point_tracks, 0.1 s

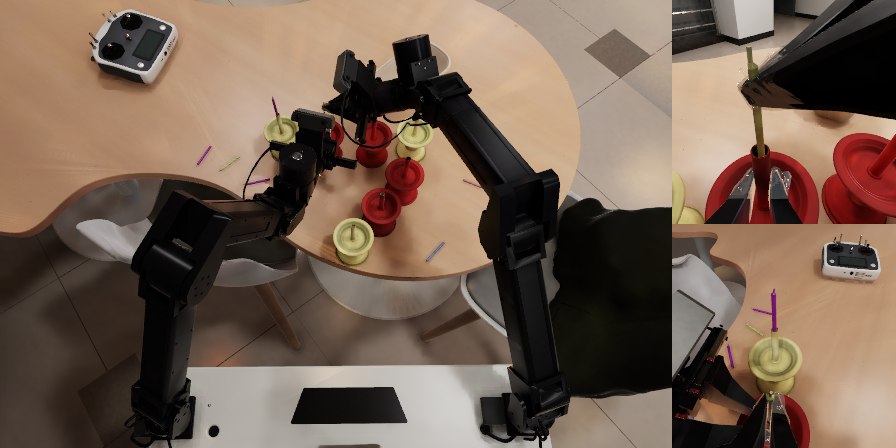R -11 -219 910, -89 5 45, 16 -89 42, 3. L -24 -186 969, 27 -74 62, 96 25 -12, 10. Camera 902, -1 -41 -91
0: (390.6, 96.4, 0.856)
1: (329.4, 112.3, 0.905)
2: (331.4, 102.6, 0.915)
10: (305.4, 171.0, 0.895)
11: (331.4, 132.6, 0.967)
12: (316.9, 129.2, 0.971)

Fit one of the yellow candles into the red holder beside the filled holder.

0: (390.8, 96.1, 0.855)
1: (329.5, 111.1, 0.904)
2: (331.3, 102.6, 0.912)
10: (305.4, 171.0, 0.895)
11: (328.9, 132.0, 0.968)
12: (319.4, 129.8, 0.970)
